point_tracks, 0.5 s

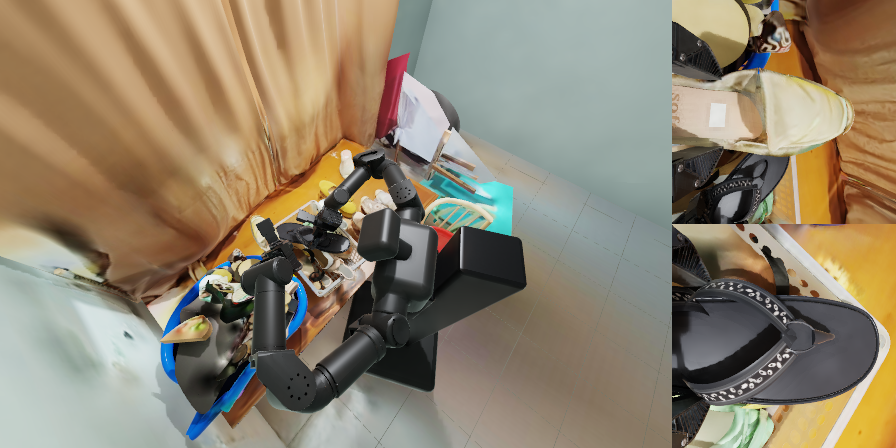R -120 69 1257, -40 41 82, 19 -84 51, 94. L -233 96 970, -35 -2 94, 82 -49 30, 63. Camera 1259, 0 -52 -85
0: (320.1, 228.4, 1.159)
1: (308.8, 248.4, 1.228)
2: (314.3, 228.3, 1.286)
10: (279.2, 253.3, 0.858)
11: (284.3, 243.7, 0.982)
12: (264.8, 255.2, 0.958)

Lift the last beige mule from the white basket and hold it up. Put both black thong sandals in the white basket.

0: (320.7, 230.4, 1.168)
1: (310.8, 246.6, 1.247)
2: (314.2, 233.7, 1.285)
10: (279.2, 253.3, 0.858)
11: (279.9, 246.3, 0.977)
12: (269.4, 252.5, 0.963)
